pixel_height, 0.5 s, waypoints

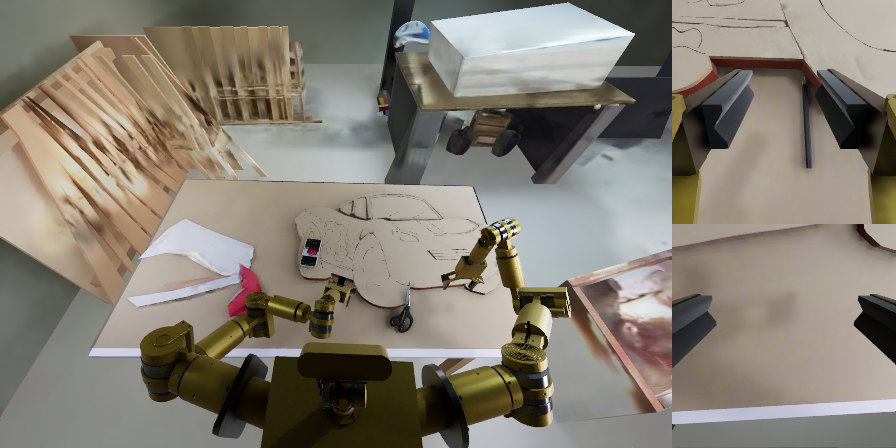R 503 1130 532, 3 100 -2, 100 -3 -5, 91. L 34 1150 567, 20 79 58, 95 0 -32, 47. Camera 1245, 0 79 62, 100 1 0

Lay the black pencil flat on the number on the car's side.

L351295056503503500501
